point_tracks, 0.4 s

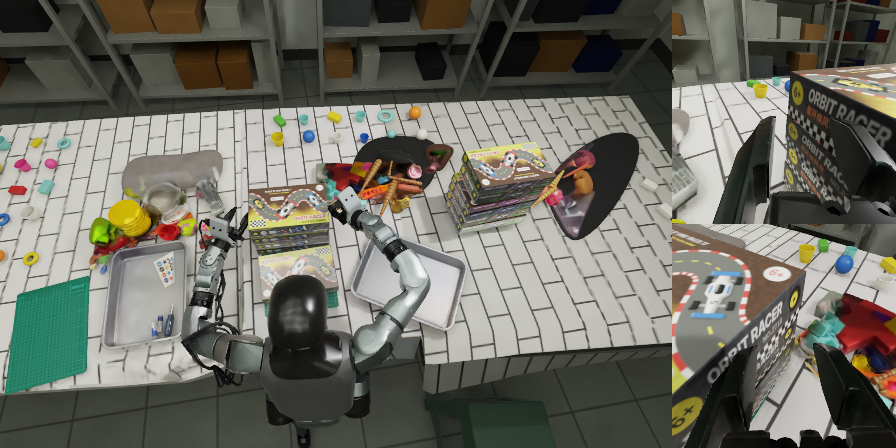R -4 -61 1093, -61 -40 68, 75 -57 33, 39. L -282 -35 1074, 37 -82 43, 93 32 -19, 39. Camera 1065, 1 -49 -87
0: (360.8, 219.5, 1.011)
1: (327.4, 209.4, 1.084)
2: (342.0, 198.6, 1.103)
10: (221.0, 246.7, 1.023)
11: (250.1, 215.5, 1.069)
12: (232.8, 209.3, 1.080)

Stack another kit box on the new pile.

0: (365.3, 224.5, 1.008)
1: (336.6, 212.1, 1.090)
2: (341.4, 208.3, 1.096)
10: (212.8, 253.2, 1.015)
11: (240.3, 222.0, 1.067)
12: (234.6, 219.1, 1.070)
